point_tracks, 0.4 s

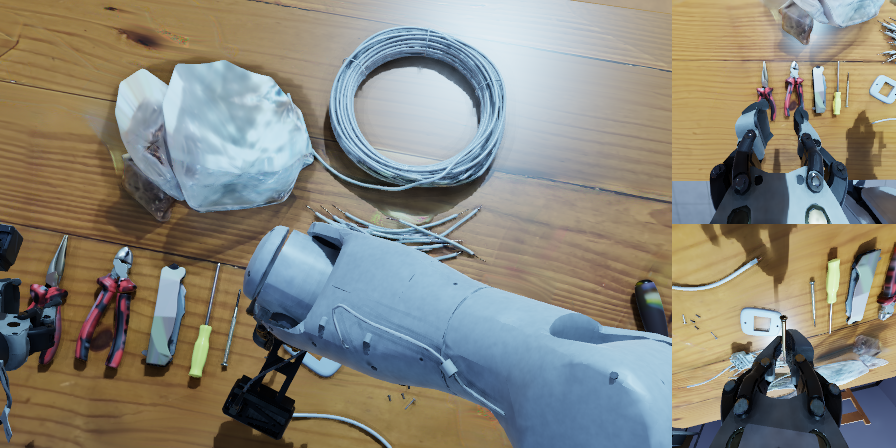R -65 128 953, -17 32 93, -90 -44 -1, 5. L -328 89 880, 9 -27 96, 99 15 -5, 31. Camera 1029, 0 -34 -94
0: (292.7, 309.8, 0.841)
1: (290.3, 336.9, 0.953)
2: (271.5, 327.7, 0.953)
10: (-22.5, 352.4, 0.765)
11: (56.8, 309.8, 0.879)
12: (11.5, 302.5, 0.881)

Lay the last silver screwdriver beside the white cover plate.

0: (262.9, 317.0, 0.870)
1: (260.3, 336.8, 0.984)
2: (244.3, 333.2, 0.982)
10: (-22.4, 352.3, 0.765)
11: (57.1, 309.8, 0.879)
12: (11.4, 302.4, 0.881)
